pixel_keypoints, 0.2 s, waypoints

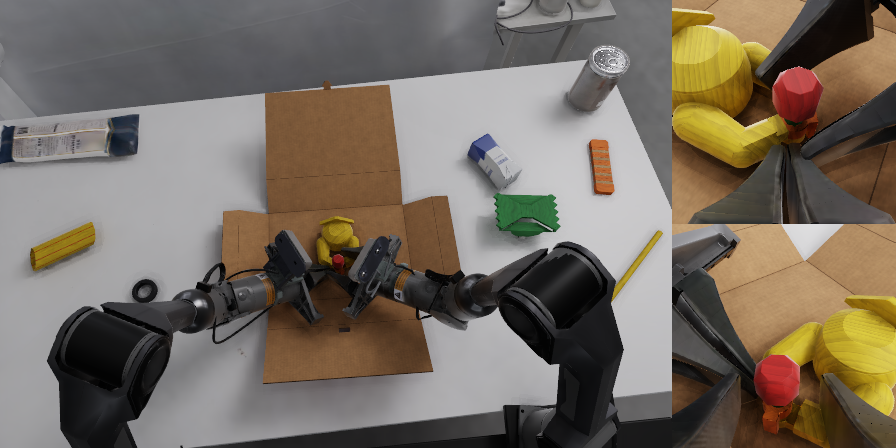R 9 71 899, -74 -20 64, 52 -77 36, 43. L -22 88 907, 71 -15 68, 52 76 -38, 0. Camera 875, -3 -43 -90

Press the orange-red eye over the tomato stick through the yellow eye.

R560586498494581495514535497 L435596498492579498486566498
